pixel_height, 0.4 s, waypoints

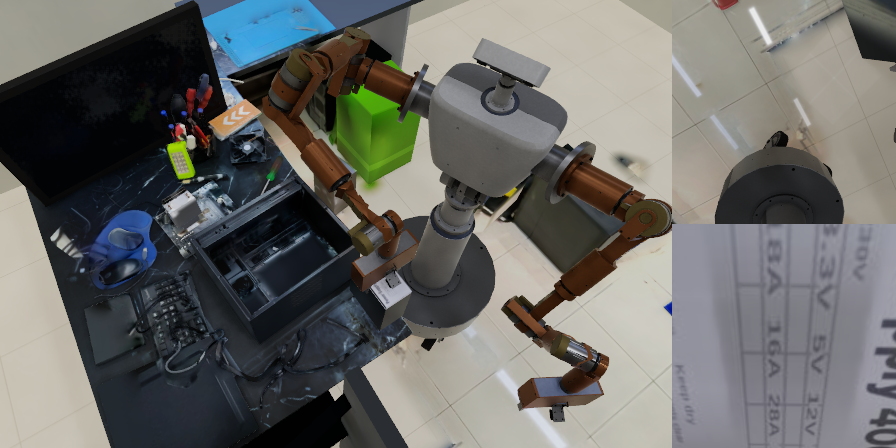R 111 1043 462, 0 100 0, -83 0 -56, 81. L 504 1197 191, -7 99 -11, -100 -7 -6, 84. Base. Camera 1285, 0 86 51, 100 0 0

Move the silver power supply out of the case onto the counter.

R378290171500500500459 L539405088500500500499
